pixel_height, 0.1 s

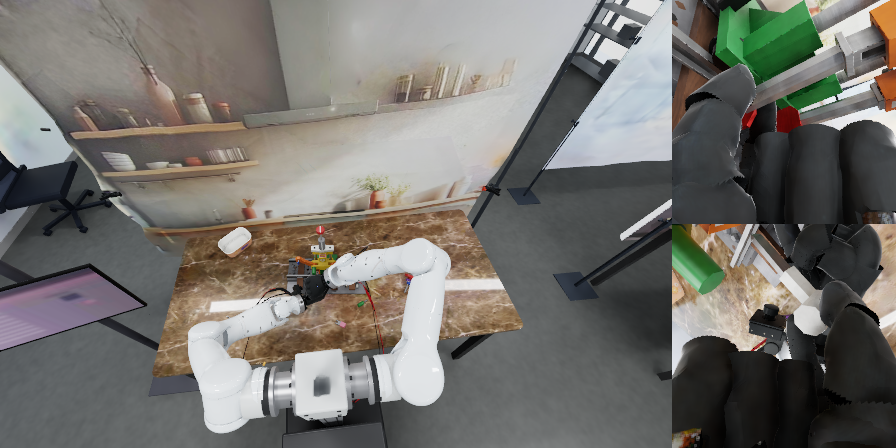R -109 1090 506, 2 100 0, 100 -2 -2, 18, tips 13 -127 205, 18 -156 187, -24 -127 100, -12 -128 91, 9 -120 81. L -110 1192 600, 1 30 95, 100 -2 0, 10, tips -15 134 199, -9 145 188, -28 125 101, -16 123 93, 2 118 87. Camera 1262, -2 79 62, 100 2 0

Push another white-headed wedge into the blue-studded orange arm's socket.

R316290172500500500482t500499500i500500500 L319280077500500500490t500500500i500500500
